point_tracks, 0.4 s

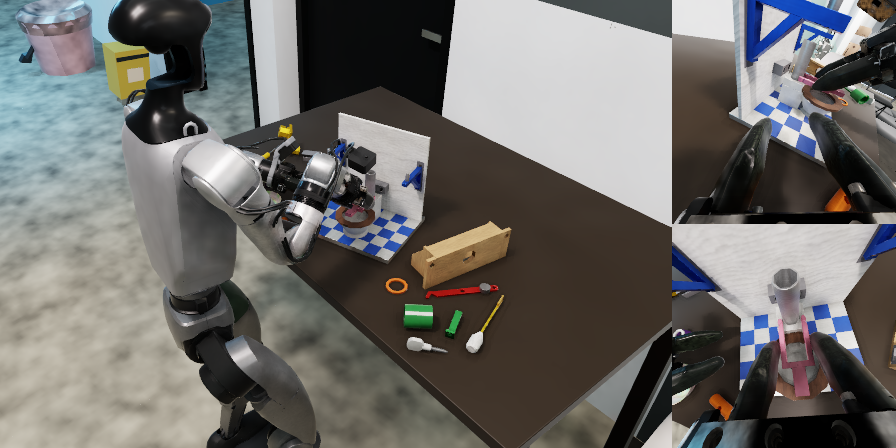R 49 -48 1234, 36 22 91, 85 32 -42, 34. L -41 -77 1306, 94 33 -6, -16 30 -94, 40. Camera 783, 0 -80 -60
0: (339.3, 184.4, 1.125)
1: (348.8, 196.9, 1.245)
2: (371.3, 204.9, 1.223)
10: (265.7, 170.8, 1.313)
11: (314.4, 192.0, 1.278)
12: (319.6, 185.4, 1.334)

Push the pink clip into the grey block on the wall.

0: (344.4, 181.0, 1.133)
1: (359.9, 195.7, 1.246)
2: (368.3, 198.7, 1.238)
10: (265.8, 170.8, 1.313)
11: (314.5, 192.0, 1.277)
12: (319.7, 185.4, 1.334)
